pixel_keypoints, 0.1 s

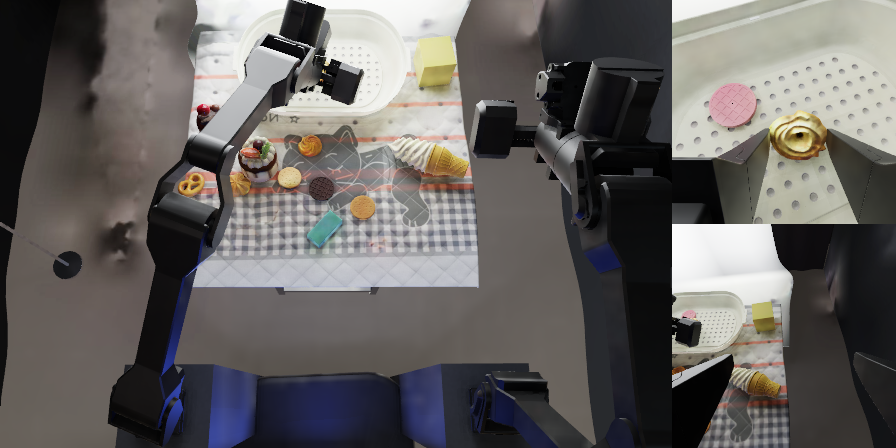R 249 -140 649, 1 -53 85, 100 3 1, 86. L -33 -280 951, 22 -30 93, 93 36 -11, 39. Camera 862, 1 -31 -95

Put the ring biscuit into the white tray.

R735391500657330500742333500 L466271508497273507472261506
